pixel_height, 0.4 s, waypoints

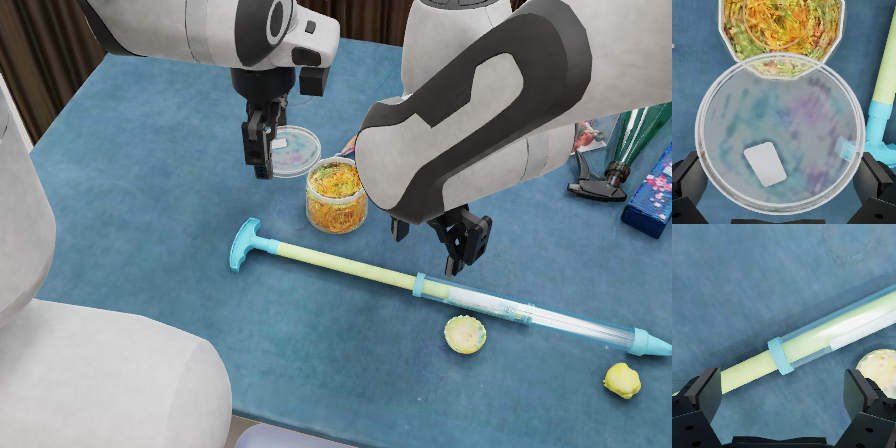R 105 636 488, 1 100 -3, 72 -3 -69, 70. L -84 615 633, 1 100 -1, -15 -1 -99, 82. Camera 722, 0 77 64, 100 0 0

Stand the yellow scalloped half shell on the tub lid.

R465292080503462502501 L318162095502500501460
